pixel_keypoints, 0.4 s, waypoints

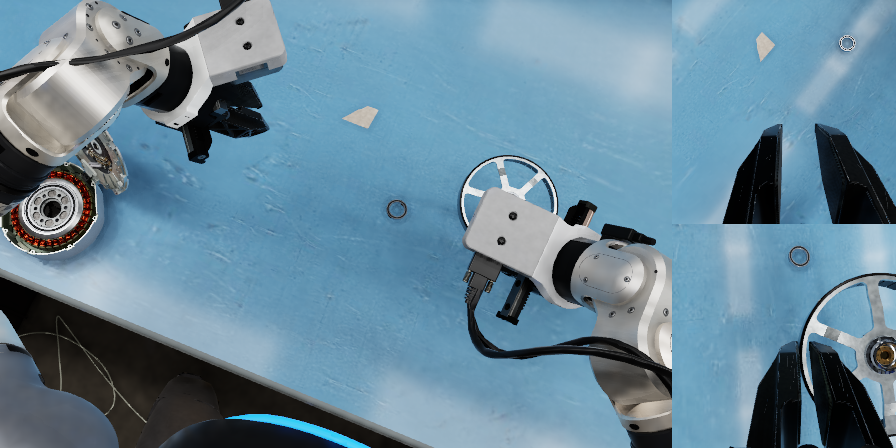R 137 19 648, -44 -15 88, 43 -90 6, 7. L -68 -92 615, 52 11 85, 29 91 -30, 19. Camera 697, 0 -30 -95

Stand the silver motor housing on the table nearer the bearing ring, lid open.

R858661532750580525763554521 L190416458334463460316394461
